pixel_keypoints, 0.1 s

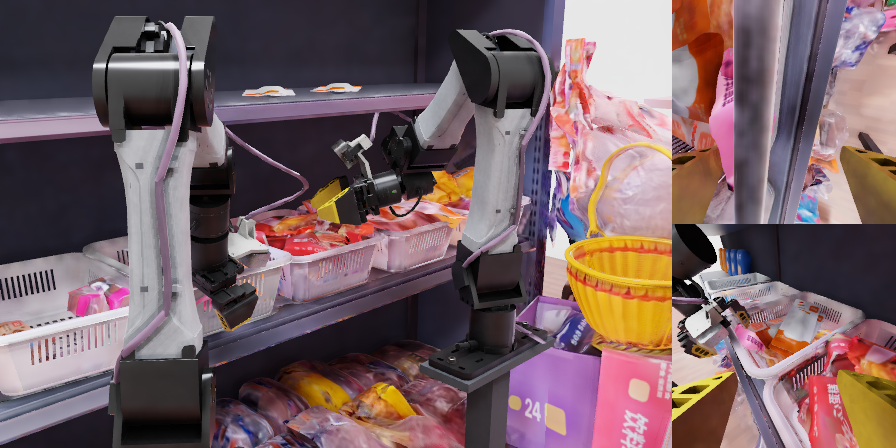R -25 -28 1099, -96 27 -10, -16 -23 96, 80. L -187 117 954, -11 81 57, 74 45 -50, 93. Camera 412, 0 -97 -25

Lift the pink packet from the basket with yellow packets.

R553447500490484497481465502 L374522497399654495347590498
